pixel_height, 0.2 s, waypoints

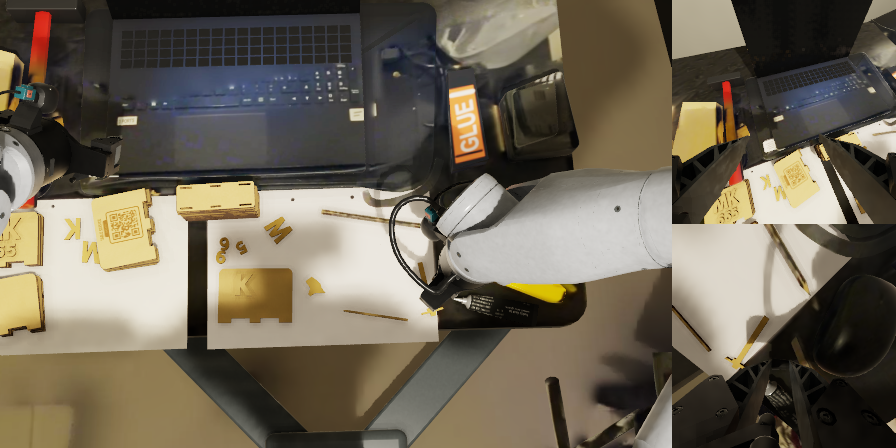R 158 1074 203, 0 100 0, 71 0 71, 18. L -291 908 337, 16 83 53, 96 -2 -27, 83. Camera 1092, 0 97 25, 100 0 0

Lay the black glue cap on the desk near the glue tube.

R457278015500500500515
